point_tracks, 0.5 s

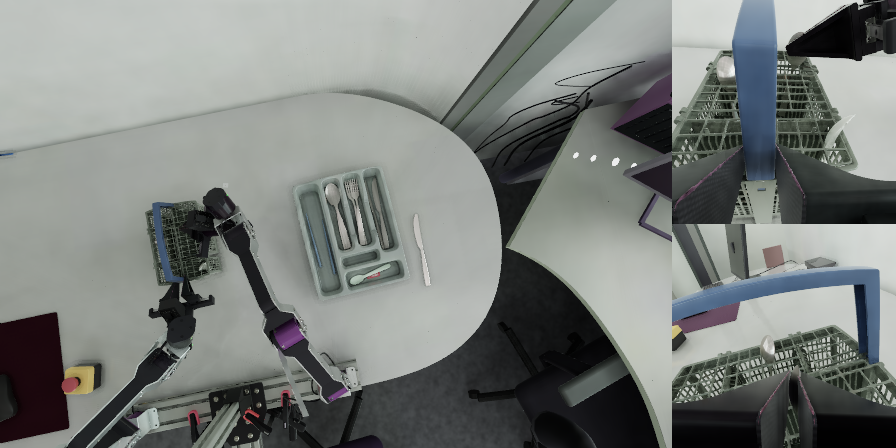R -417 13 940, -91 9 39, 1 -97 26, 5. L -424 155 947, -20 -79 57, 97 -22 3, 17. Camera 1094, 0 -10 -99
0: (217.2, 224.8, 0.893)
1: (182.3, 233.4, 0.937)
2: (183.5, 224.6, 0.943)
10: (178.7, 322.2, 0.878)
11: (188.2, 278.8, 0.947)
12: (175.0, 281.8, 0.946)

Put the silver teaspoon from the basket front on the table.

0: (208.9, 221.3, 0.828)
1: (171.8, 229.2, 0.873)
2: (172.7, 221.5, 0.877)
10: (178.6, 322.2, 0.878)
11: (185.1, 279.5, 0.947)
12: (178.0, 281.2, 0.947)
